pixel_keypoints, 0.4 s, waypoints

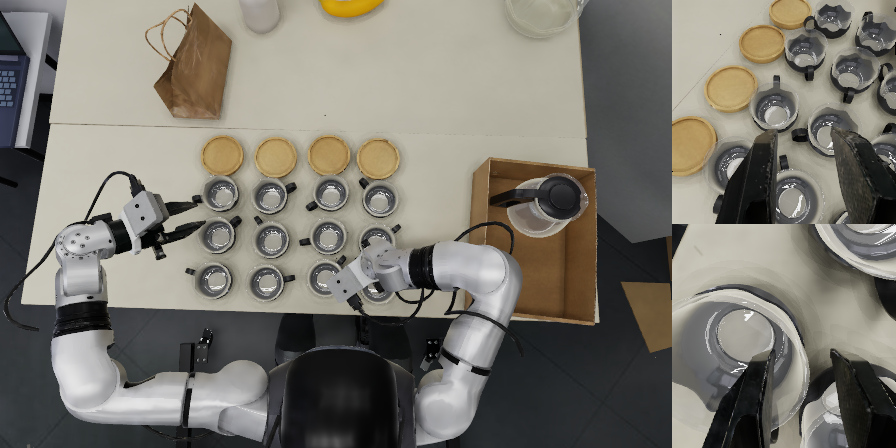R 63 94 852, -6 23 97, -57 -80 15, 26. L -233 -14 701, 74 -28 61, 47 87 -17, 26. Camera 896, -1 -18 -98

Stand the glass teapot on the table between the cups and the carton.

R544551449543582455528549458 L284520500367507499353467500
